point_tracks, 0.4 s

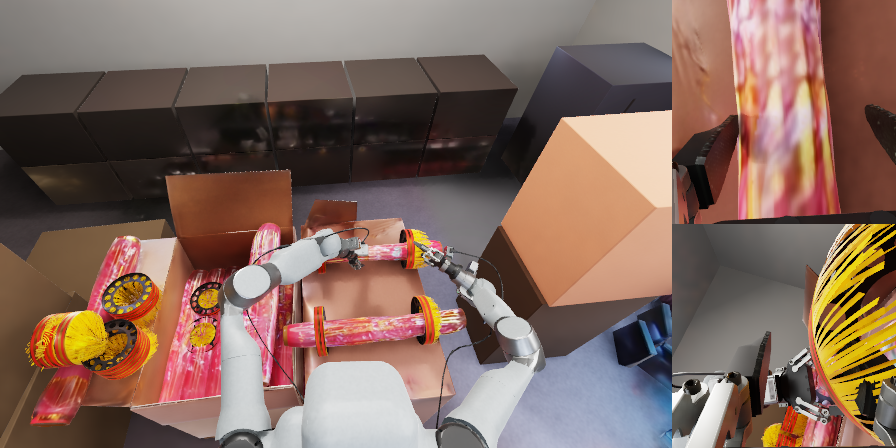R 306 84 1241, -81 -54 21, -1 38 92, 44. L 110 133 1325, 45 22 86, 5 96 -27, 76. Camera 1901, 1 -65 -76
0: (441.4, 262.9, 1.215)
1: (416.2, 242.8, 1.211)
2: (412.3, 248.0, 1.270)
10: (350.5, 251.7, 1.221)
11: (363.3, 267.4, 1.312)
12: (361.5, 244.5, 1.338)

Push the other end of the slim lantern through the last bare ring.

0: (441.2, 263.0, 1.216)
1: (416.0, 243.0, 1.211)
2: (412.1, 248.2, 1.270)
10: (350.5, 252.5, 1.223)
11: (363.0, 268.4, 1.313)
12: (361.4, 245.5, 1.340)
